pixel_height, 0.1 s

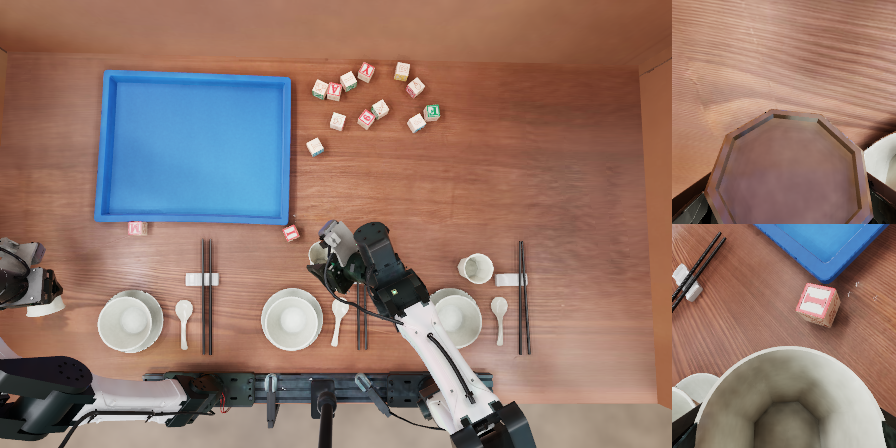R -7 837 -3, -69 70 18, 60 43 67, 63. L -580 839 -77, -5 97 -22, 99 8 12, 58. Camera 940, 3 100 8, 100 -3 0

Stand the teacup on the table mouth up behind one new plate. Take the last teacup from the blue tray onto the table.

R319267084517476500459 L044311077479507492460
